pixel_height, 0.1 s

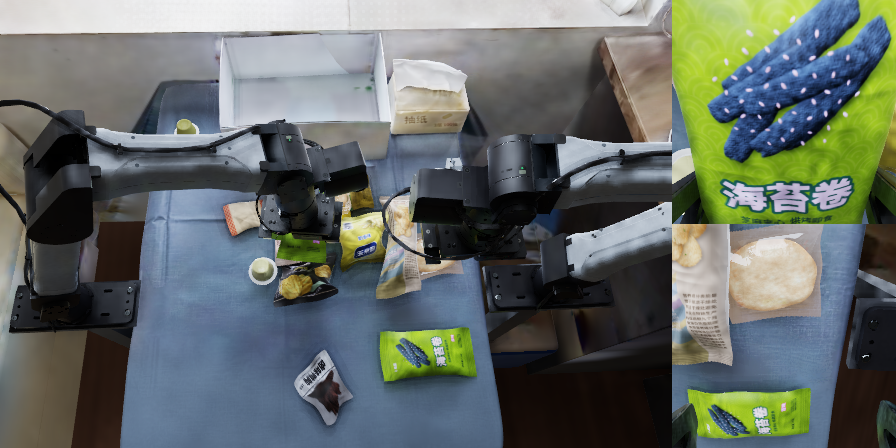R 185 723 253, -2 100 0, 100 2 7, 89. L -50 791 308, 5 100 -2, 99 -5 -9, 77. Camera 860, 0 92 38, 100 0 0

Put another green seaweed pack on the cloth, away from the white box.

R463251133501502497499 L304229089501500499498
